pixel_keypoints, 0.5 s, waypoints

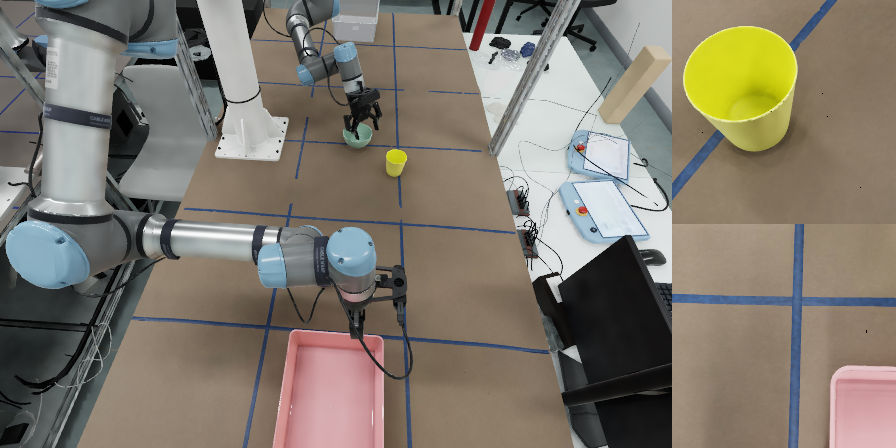R 52 204 802, 9 54 84, -4 84 -54, 88. L 122 -344 1334, 30 80 52, -85 47 -23, 87. Camera 998, 0 -57 -82

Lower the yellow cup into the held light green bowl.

L540332480541388464561365483
